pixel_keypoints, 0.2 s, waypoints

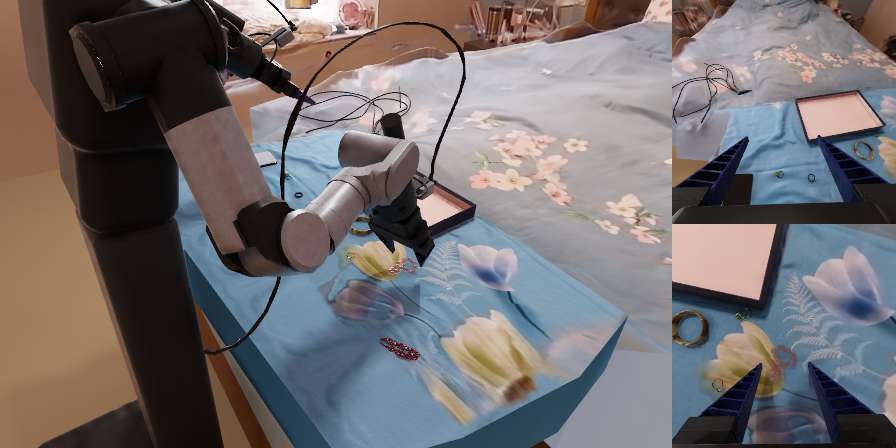R 144 64 1067, 29 56 78, 75 37 -54, 69. L -80 -318 1293, 74 26 62, 44 50 -75, 103. Camera 695, 0 -83 -56

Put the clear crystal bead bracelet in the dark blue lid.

R559510505548545506589570508
